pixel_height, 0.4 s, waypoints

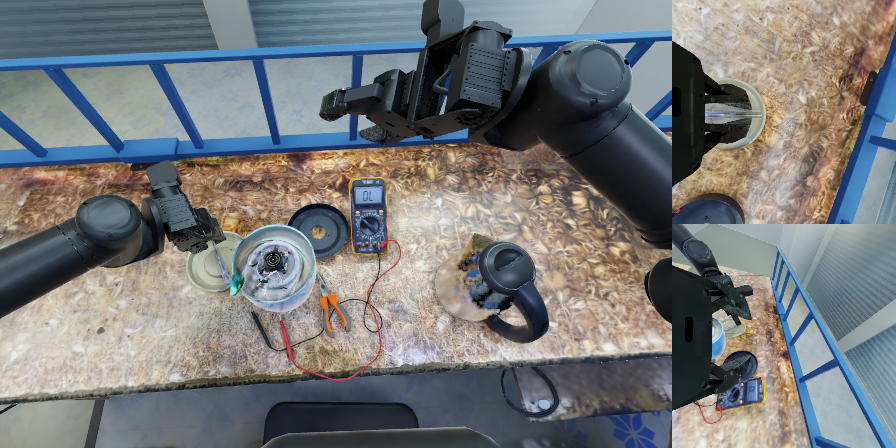R 9 414 402, -55 72 42, 81 58 6, 72. L -298 714 323, -12 97 22, 87 0 49, 18. Camera 747, 0 88 47, 100 0 0

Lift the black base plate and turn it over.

R341128333500500500501 L200229108499523500554
